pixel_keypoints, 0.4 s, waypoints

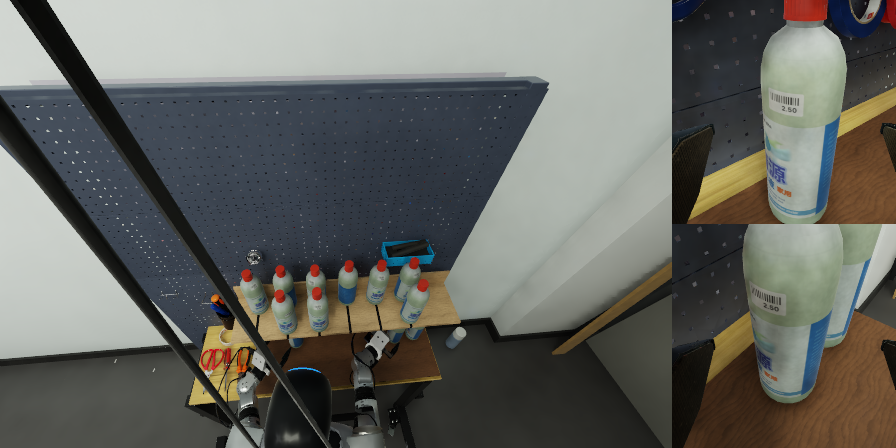R 202 428 991, 70 -26 67, 68 53 -51, 81. L -208 444 964, 52 -60 61, 85 38 -36, 81. Camera 1145, 1 -70 -72

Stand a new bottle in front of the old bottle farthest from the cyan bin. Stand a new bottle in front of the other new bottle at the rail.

R533694499541650502564682496 L424722501458690496435665502
